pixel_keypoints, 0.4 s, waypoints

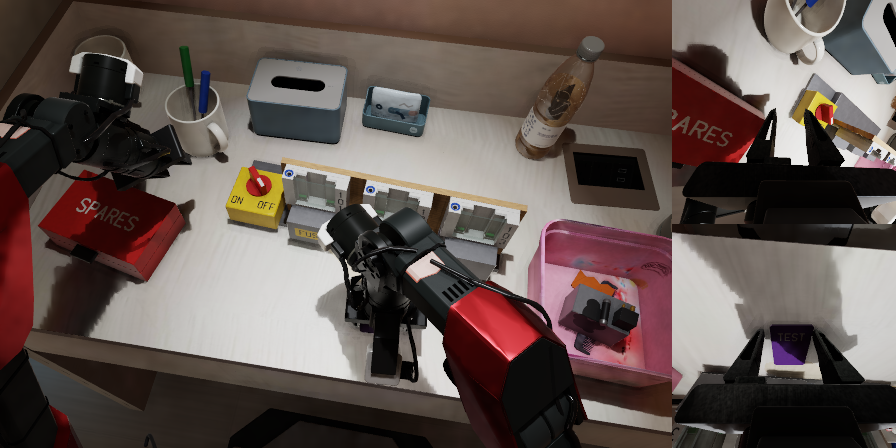R 64 141 705, 1 49 87, -99 -9 6, 60. L -232 -84 723, 23 5 97, 89 -41 -19, 32. Camera 692, 0 -51 -86

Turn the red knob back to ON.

R551603512555652511533649507 L375379514428397514394432508
